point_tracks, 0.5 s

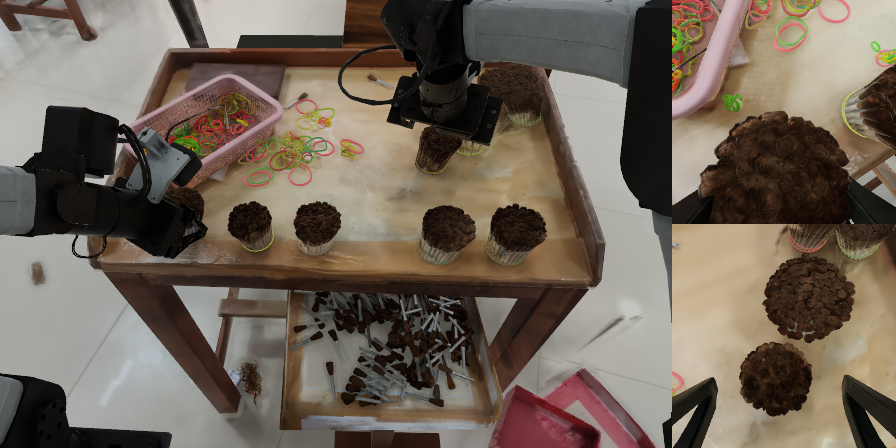R 159 -142 696, 23 19 96, 92 28 -28, 95. L -212 -3 656, 34 8 94, 84 42 -34, 56. Camera 554, -3 -61 -79
0: (443.1, 90.4, 0.582)
1: (406.7, 118.8, 0.712)
2: (483.5, 136.6, 0.680)
10: (116.1, 212.9, 0.543)
11: (203.7, 233.1, 0.643)
12: (163.5, 210.5, 0.669)

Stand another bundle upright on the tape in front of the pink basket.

0: (443.2, 90.3, 0.582)
1: (406.4, 118.6, 0.712)
2: (483.5, 136.6, 0.681)
10: (118.8, 220.6, 0.548)
11: (200.0, 238.2, 0.650)
12: (171.9, 221.7, 0.670)
